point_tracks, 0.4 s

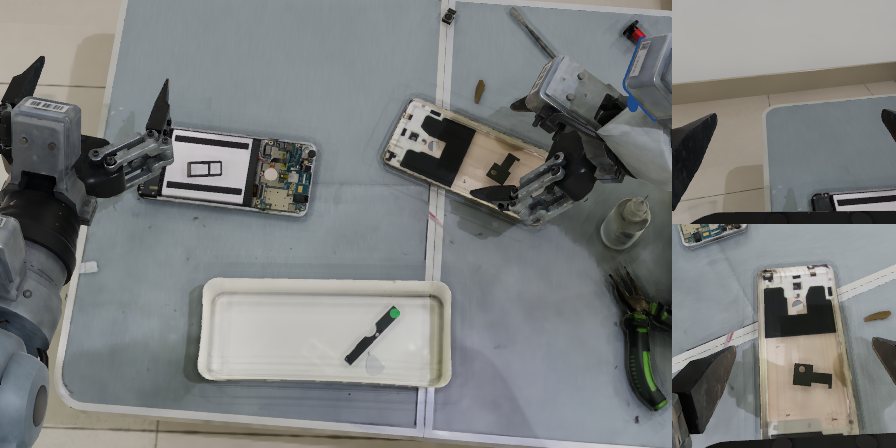R 137 -64 902, -57 -1 82, 44 -85 30, 89. L -184 -124 838, 18 -80 58, 98 18 -6, 101. Camera 872, 1 -34 -94
0: (604.6, 142.3, 0.804)
1: (470.0, 203.4, 0.886)
2: (519.7, 98.7, 0.918)
10: (56.2, 185.3, 0.768)
11: (180.1, 81.6, 0.834)
12: (32.5, 55.8, 0.841)

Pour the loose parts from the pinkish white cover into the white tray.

0: (595.7, 139.5, 0.819)
1: (466.2, 203.4, 0.901)
2: (512.4, 100.6, 0.934)
